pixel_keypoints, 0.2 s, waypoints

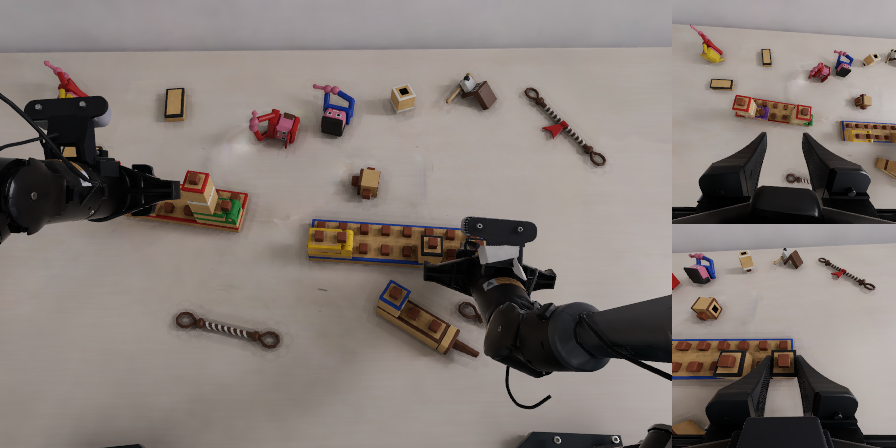R 199 40 720, 5 -35 94, 100 6 -3, 31. L -241 -42 611, 9 -8 99, 100 0 -9, 46. Camera 698, 0 -47 -88

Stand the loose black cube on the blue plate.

R660601501612538501667544500 L237444490326438491270438492
